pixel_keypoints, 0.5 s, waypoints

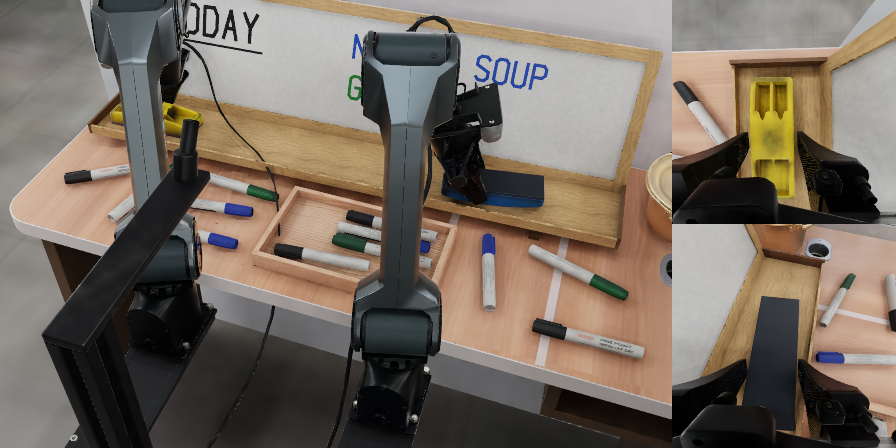R 214 -64 1114, 53 67 52, -11 66 -74, 66. L -301 -191 1247, -25 66 71, 33 -63 70, 61. Camera 765, 0 -73 -68

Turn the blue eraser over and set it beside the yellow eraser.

R607352502643431484643451520 L326230486336300490310341488
